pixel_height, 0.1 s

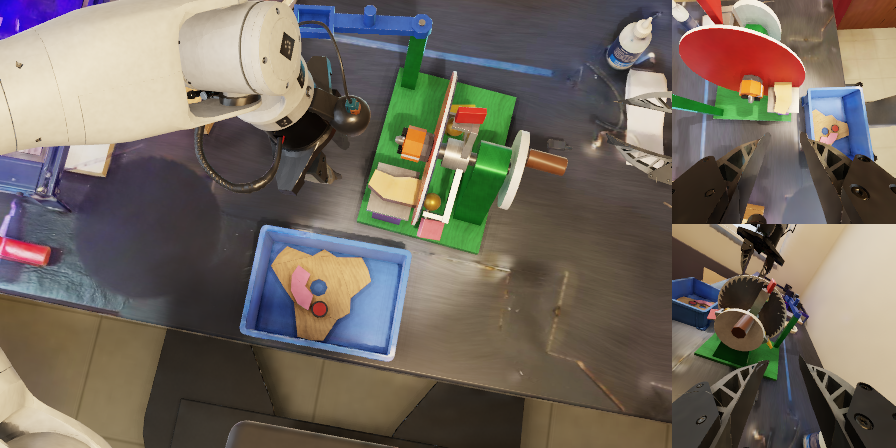R 322 877 330, -84 34 42, 22 -49 84, 43. L 3 882 288, 35 93 -8, -22 0 -98, 42. Camera 1068, 0 97 23, 100 0 0

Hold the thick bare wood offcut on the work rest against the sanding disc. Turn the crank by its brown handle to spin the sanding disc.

R621117193500501500501 L337155189501500500501
